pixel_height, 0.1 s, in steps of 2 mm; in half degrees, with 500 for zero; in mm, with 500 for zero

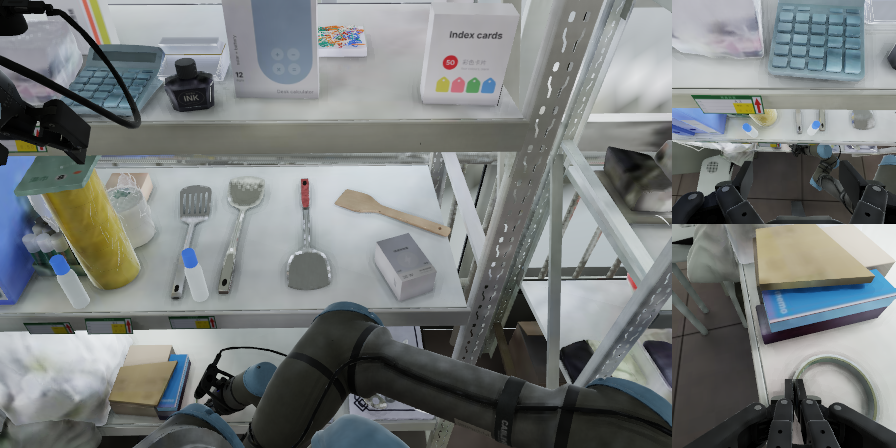R -348 1209 596, -63 76 16, 24 0 97, 6. L -351 325 475, -4 87 49, 100 2 5, 87. Camera 1228, 0 67 74, 100 0 0

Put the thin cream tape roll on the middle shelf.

R205407020500500500494 L044158451500500500501
